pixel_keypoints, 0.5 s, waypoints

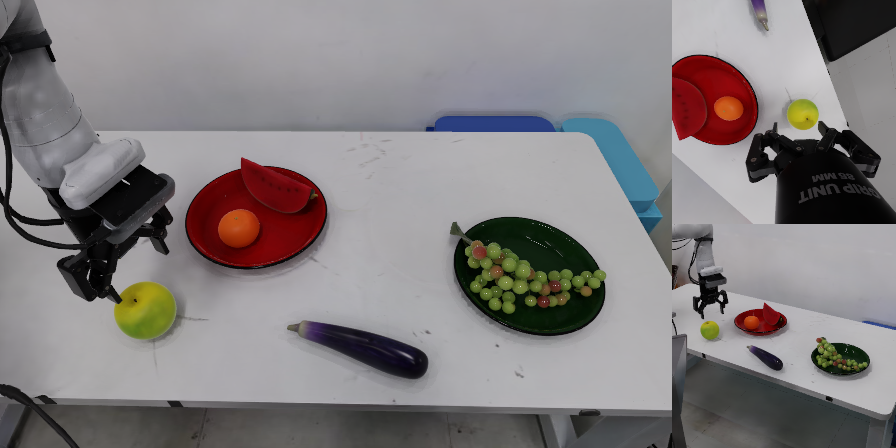R -272 71 624, 3 65 76, -47 67 -57, 83. Camera 611, -2 -66 -75

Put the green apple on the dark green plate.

R257505481322550486264637478
